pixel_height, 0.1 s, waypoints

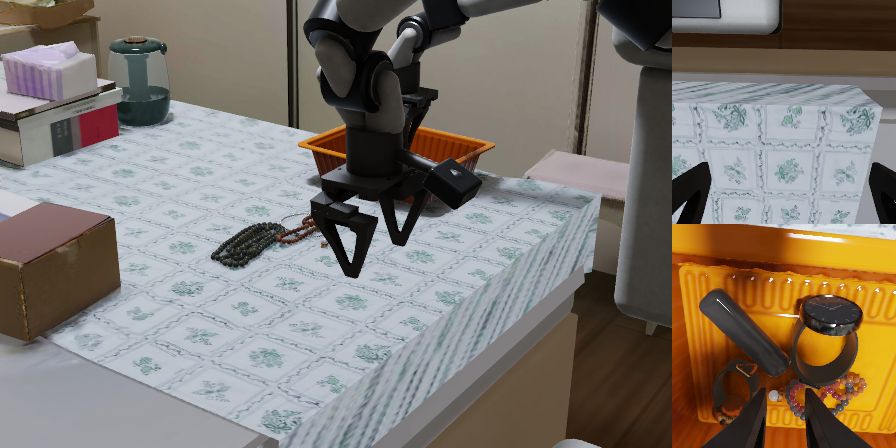R 106 539 1615, 0 100 0, -84 0 55, 21. L 41 440 972, 3 100 0, -56 1 -83, 89. Camera 616, 0 39 92, 100 0 0

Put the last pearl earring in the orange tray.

R389143091500491500501 L375250176500500500499
